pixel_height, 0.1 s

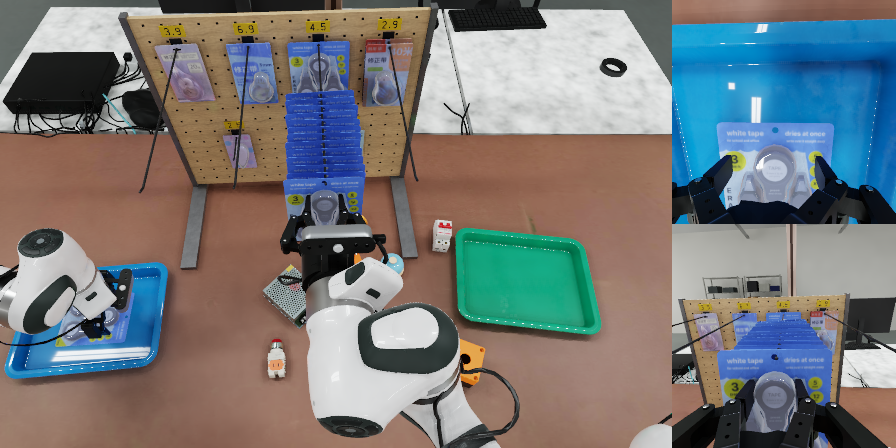R -18 568 412, -6 17 98, 100 0 6, 47. L -544 993 386, -9 100 -1, 7 -1 -100, 89. Camera 1010, 0 84 55, 100 0 0

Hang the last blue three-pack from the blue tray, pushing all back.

R326204442500500500460 L109315020500500500501
